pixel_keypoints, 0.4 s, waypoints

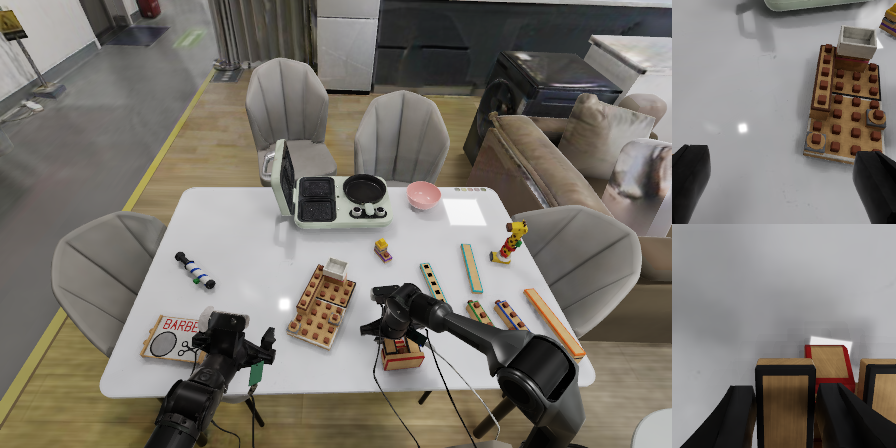R 135 291 846, -4 61 79, 99 -7 10, 30. L -181 219 680, 12 -19 97, 98 17 -9, 75. Camera 875, 2 -69 -73

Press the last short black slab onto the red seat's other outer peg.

R561645497546672498560670497 L386710500436664500390650500
